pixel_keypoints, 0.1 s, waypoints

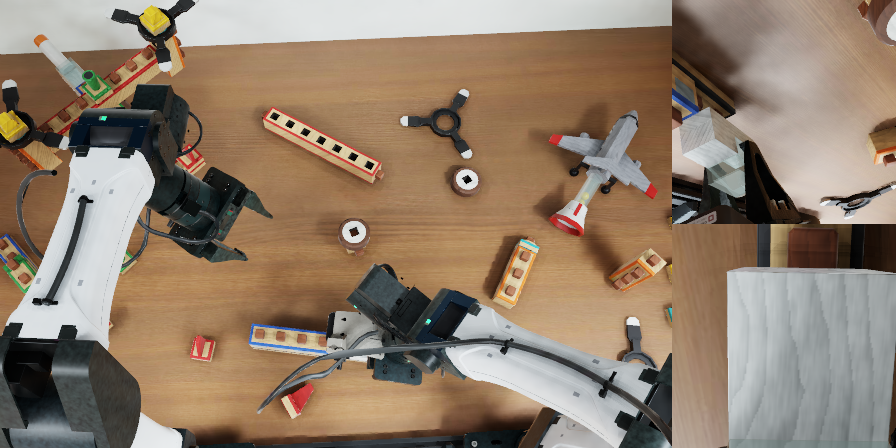R 66 185 822, -23 34 91, 12 -92 37, 32. L -111 12 730, 55 39 74, 51 -86 8, 55. Camera 893, -1 -36 -93

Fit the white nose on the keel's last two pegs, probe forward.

R558665507532693514533673499 L348454500432475500400552500
